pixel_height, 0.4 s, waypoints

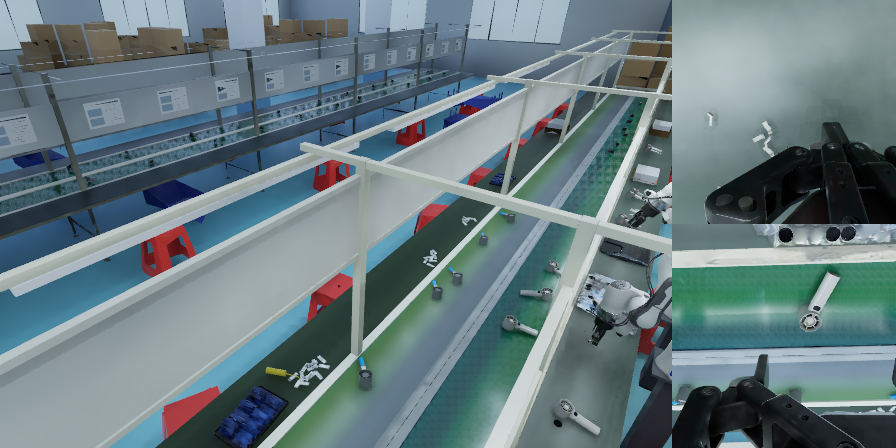R 1542 1057 1830, -36 89 27, -64 -2 -77, 88. L 1210 1403 1348, 1 100 1, -78 1 -63, 2. Camera 1449, 0 49 87, 100 0 0

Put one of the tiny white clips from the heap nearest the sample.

L595352104500493500499
